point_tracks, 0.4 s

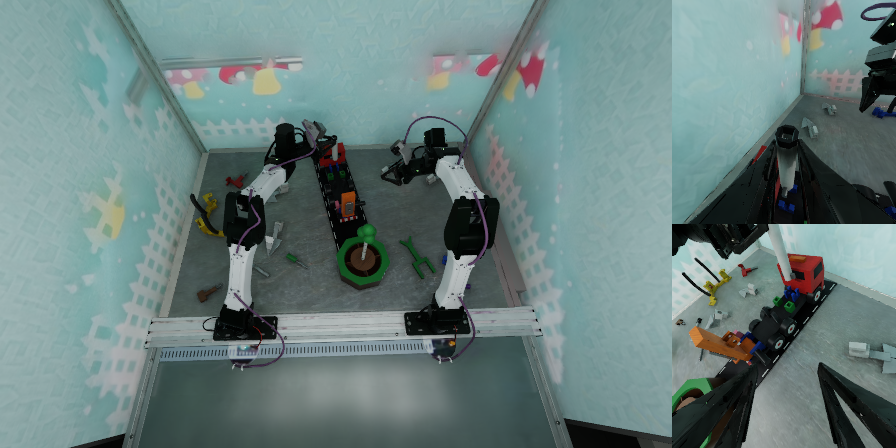R 182 -178 988, -72 4 69, 56 -55 62, 61. L -15 -294 1009, 86 -37 35, 49 77 -40, 21. Camera 953, -1 -48 -88
0: (420.2, 166.7, 0.904)
1: (383.0, 178.2, 0.963)
2: (393.3, 167.9, 1.012)
10: (301.2, 150.6, 0.966)
11: (334.5, 145.1, 1.000)
12: (328.9, 137.5, 1.017)

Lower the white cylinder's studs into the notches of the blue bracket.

0: (420.3, 166.7, 0.904)
1: (383.1, 178.1, 0.963)
2: (393.4, 167.9, 1.012)
10: (301.0, 154.6, 0.984)
11: (332.4, 147.5, 1.023)
12: (329.7, 143.9, 1.031)
